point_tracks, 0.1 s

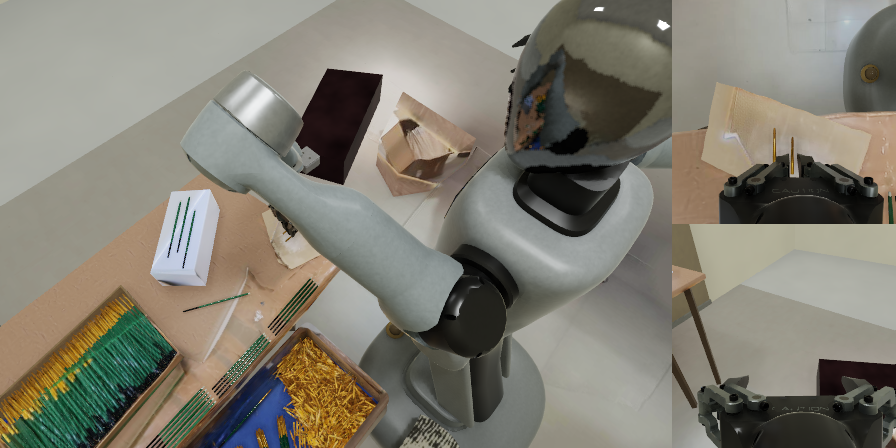R 461 -434 1137, -79 13 59, 24 -84 49, 101. L -110 24 1071, 0 51 86, 73 59 -35, 11. Camera 1163, 0 -52 -86
0: (562.0, 41.7, 1.065)
1: (510.6, 74.2, 1.107)
2: (512.3, 44.4, 1.166)
10: (286.5, 207.2, 0.968)
11: (295.7, 237.3, 1.066)
12: (287.1, 229.9, 1.077)

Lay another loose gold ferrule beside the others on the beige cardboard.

10: (286.5, 208.0, 0.950)
11: (295.8, 238.4, 1.048)
12: (287.2, 231.0, 1.059)
